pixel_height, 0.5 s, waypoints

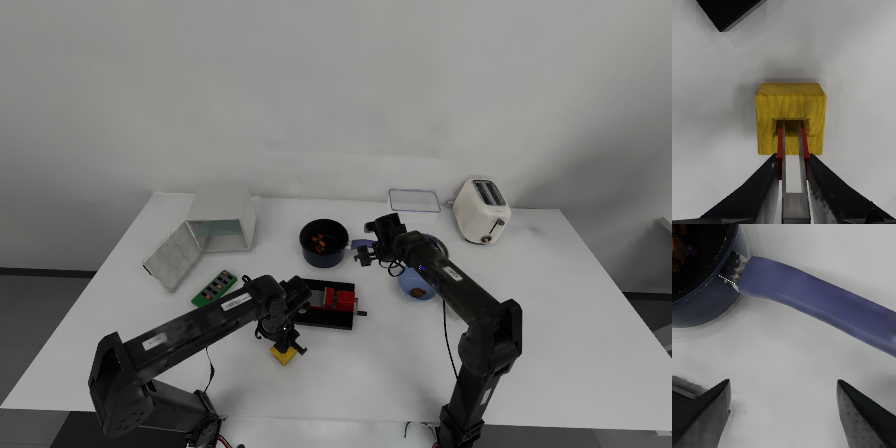R 142 700 518, -17 85 50, 96 4 27, 60. L -119 734 261, 0 100 0, 77 0 -64, 17. Camera 824, 2 73 68, 100 -3 0

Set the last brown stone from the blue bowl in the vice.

R423285074462526490501 L281342090500500500497
